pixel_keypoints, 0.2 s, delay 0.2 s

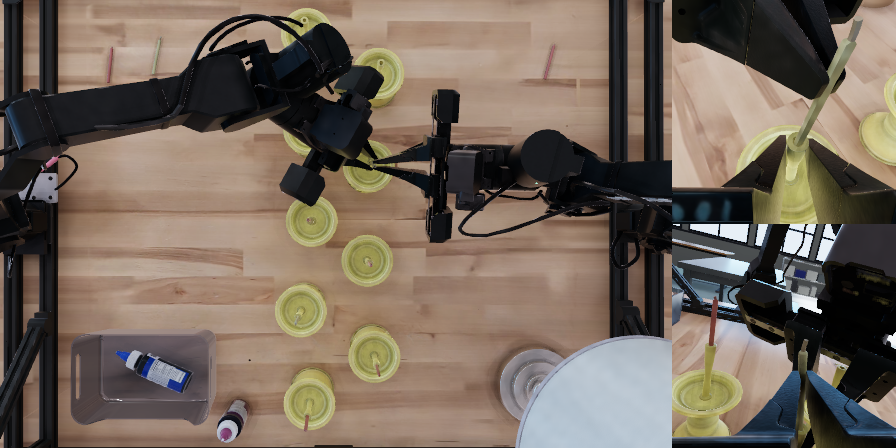R 58 -75 695, -100 -3 6, 1 -98 -21, 3. L 42 -85 738, 69 40 61, -49 87 -3, 9. Camera 852, 0 0 -100

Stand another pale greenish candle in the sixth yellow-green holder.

R640411506544420504545398508 L467337500527417500535395500
